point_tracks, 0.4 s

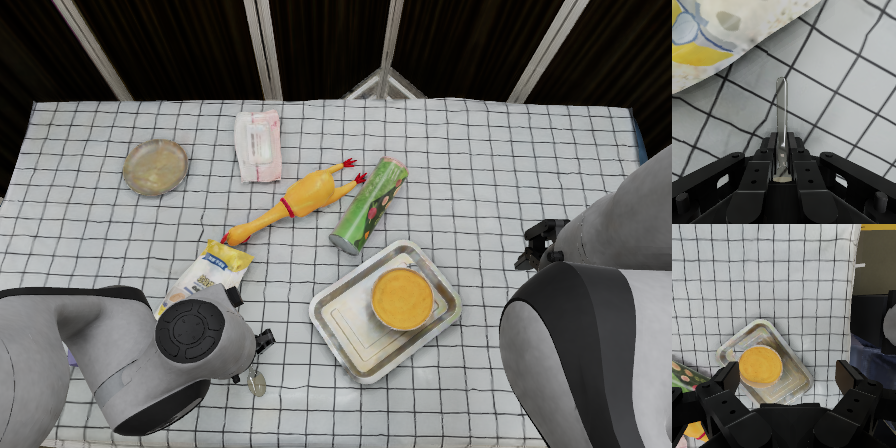R 230 94 525, -1 39 92, -2 92 -39, 85. L -160 233 775, -1 37 93, 90 -41 17, 9. Camera 830, 2 -38 -93
0: (582.8, 274.4, 0.414)
1: (523.3, 260.8, 0.545)
2: (536.7, 348.4, 0.504)
10: (230.5, 349.7, 0.663)
11: (252.5, 352.9, 0.777)
12: (237.2, 360.4, 0.772)

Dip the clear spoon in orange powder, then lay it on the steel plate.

10: (231.4, 350.3, 0.662)
11: (252.8, 353.3, 0.776)
12: (237.9, 360.7, 0.771)
